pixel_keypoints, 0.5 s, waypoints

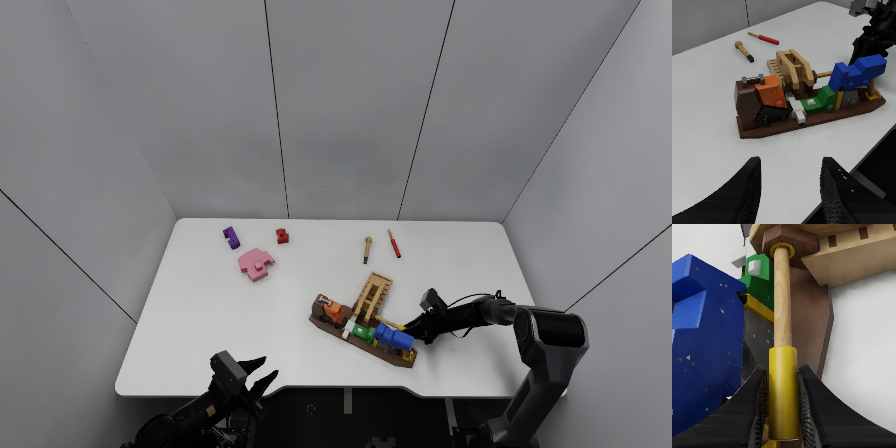R 194 293 946, -80 38 46, 38 -28 88, 14. L -144 302 722, 61 -21 77, 73 54 -43, 31. Camera 970, 2 -63 -77

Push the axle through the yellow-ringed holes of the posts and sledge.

R607638507565658511567653498 L382767500438726502425704498
